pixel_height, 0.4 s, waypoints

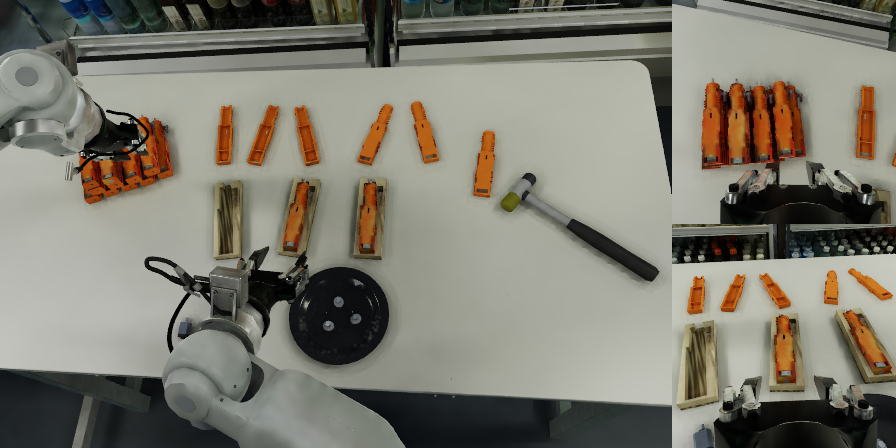R -192 830 354, 14 63 76, 98 0 -18, 60. L -433 767 514, -5 95 32, 98 -1 18, 30. Camera 872, -12 90 43, 99 13 0

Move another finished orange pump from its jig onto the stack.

R285252042500500500501 L227181093500524500506
